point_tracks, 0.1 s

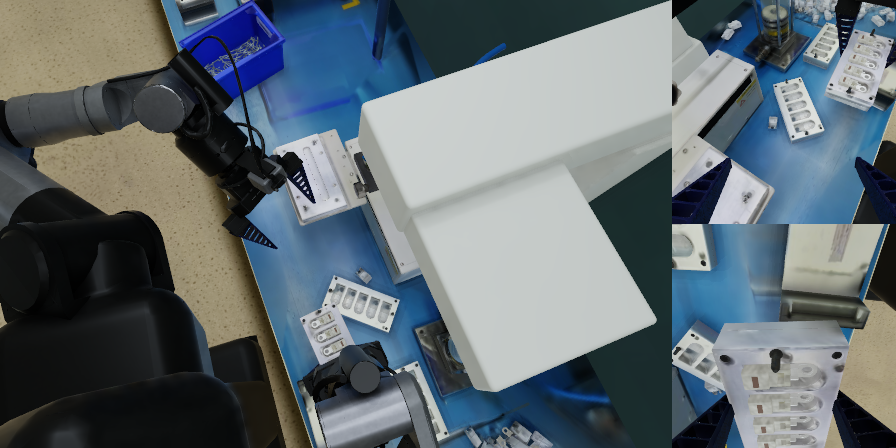R 6 238 803, -9 13 99, -90 41 -14, 71. L -75 -3 788, 62 65 44, -61 75 -24, 103. Camera 968, 0 -31 -95
0: (347.3, 371.9, 0.685)
1: (362.3, 347.2, 0.810)
2: (316.2, 370.3, 0.797)
10: (243.5, 173.8, 0.736)
11: (269.6, 249.3, 0.773)
12: (314.9, 195.9, 0.803)

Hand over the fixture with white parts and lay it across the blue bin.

0: (349.5, 355.0, 0.687)
1: (353.4, 337.8, 0.809)
2: (328.6, 350.9, 0.802)
10: (270.2, 202.8, 0.742)
11: (279.6, 279.0, 0.780)
12: (335.5, 235.6, 0.803)
